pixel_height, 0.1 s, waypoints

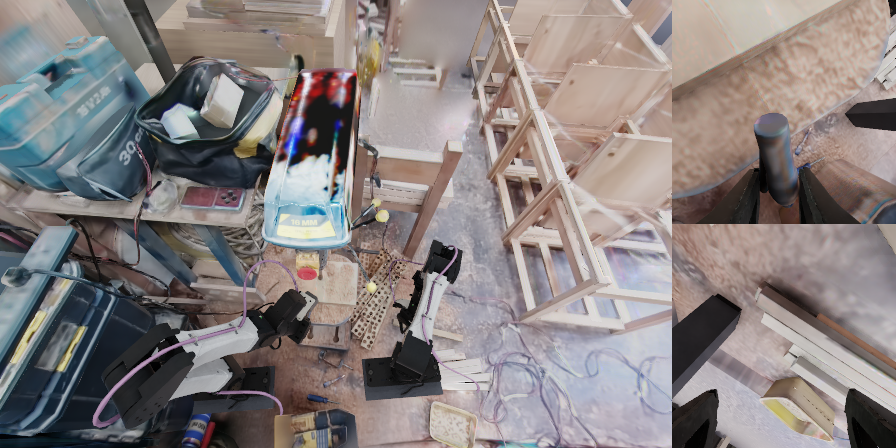R 288 1244 320, -18 83 -53, 80 43 42, 67. L -99 922 256, 37 88 30, 81 -14 -57, 19. Camera 1403, 0 83 55, 100 0 0

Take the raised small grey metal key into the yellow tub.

R409328190487523508495 L324317501517510489481
